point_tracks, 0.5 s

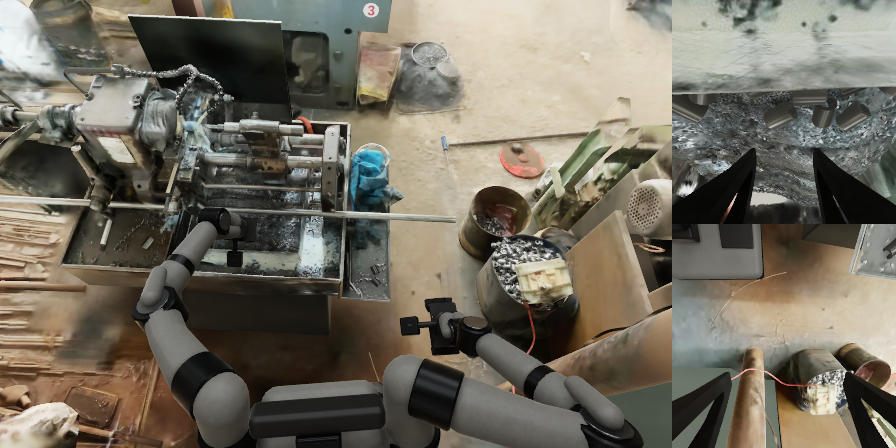R 255 271 1077, -7 36 93, -6 -93 36, 89. L -280 23 1272, -2 12 99, -100 -7 -1, 44. Camera 1223, 0 -47 -88
0: (449.8, 322.4, 0.966)
1: (437.8, 350.9, 1.058)
2: (431.5, 307.9, 1.097)
10: (235.5, 227.2, 1.153)
11: (233.7, 230.8, 1.272)
12: (254.8, 232.3, 1.272)

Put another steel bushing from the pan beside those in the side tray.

0: (449.7, 322.4, 0.966)
1: (437.7, 350.9, 1.058)
2: (431.5, 307.9, 1.097)
10: (239.4, 232.7, 1.194)
11: (237.6, 235.7, 1.313)
12: (257.9, 237.2, 1.314)
